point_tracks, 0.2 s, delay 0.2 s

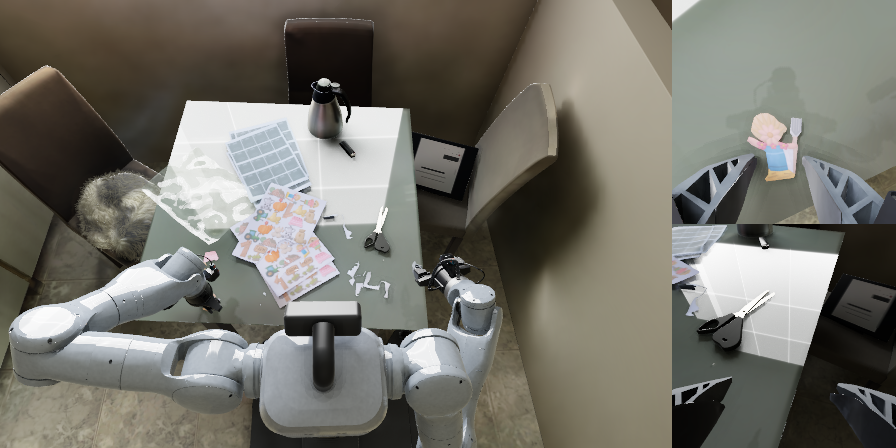R 271 113 1191, -25 -37 89, 96 -23 17, 79. L -376 238 1207, 0 48 87, 83 49 -27, 34. Camera 1183, 0 -49 -87
0: (450.1, 283.6, 1.084)
1: (413.7, 267.0, 1.183)
2: (445.1, 258.6, 1.200)
10: (196.0, 291.0, 1.102)
11: (215.1, 310.0, 1.200)
12: (201.3, 300.0, 1.214)

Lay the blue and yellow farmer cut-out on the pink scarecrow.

10: (195.8, 291.6, 1.103)
11: (211.9, 308.4, 1.203)
12: (204.2, 302.7, 1.212)
